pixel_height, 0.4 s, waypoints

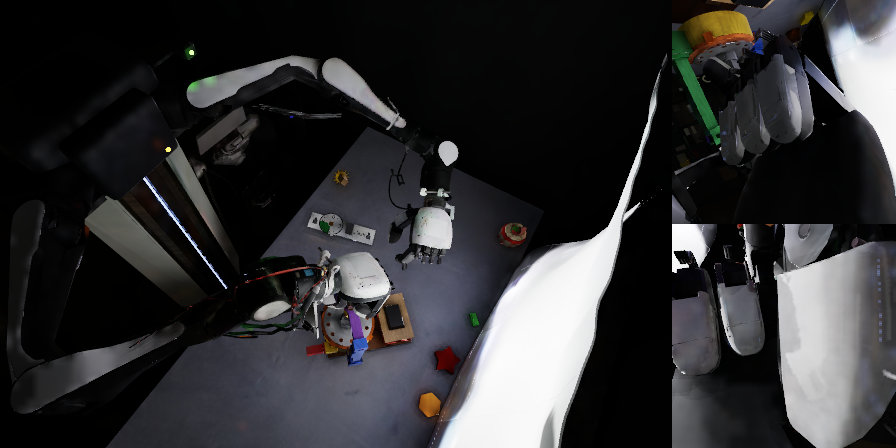R 32 701 228, 2 100 2, -96 2 -28, 20, tips 9 94 77, 10 47 81, 20 74 15, 38 74 5, 55 71 -2. L 144 804 382, -74 66 -12, 17 0 -99, 31, tips 22 -99 76, 22 -42 77, 18 -72 14, 37 -71 3, 52 -70 -7. Camera 951, 0 87 49, 100 0 0

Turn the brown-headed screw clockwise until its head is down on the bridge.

R352298250499531500480 L396249147500500500504t500501500i500500500l500500500
